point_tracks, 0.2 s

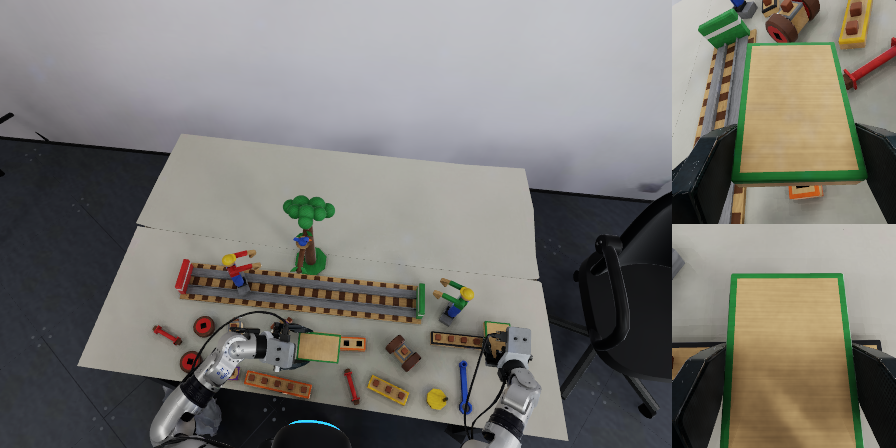R 399 289 1025, 7 -30 95, 99 11 -4, 63. L -67 275 943, 85 14 50, -12 99 -7, 63. Camera 1073, 1 -49 -87
0: (515.8, 373.7, 0.911)
1: (482.0, 340.2, 1.027)
2: (516.3, 344.3, 1.023)
10: (255.6, 346.6, 0.883)
11: (304.0, 365.0, 0.940)
12: (308.5, 327.4, 0.946)

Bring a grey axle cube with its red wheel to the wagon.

0: (515.2, 373.1, 0.913)
1: (490.3, 341.0, 1.028)
2: (507.5, 343.1, 1.026)
10: (255.6, 346.8, 0.883)
11: (305.1, 355.8, 0.942)
12: (307.4, 336.7, 0.945)
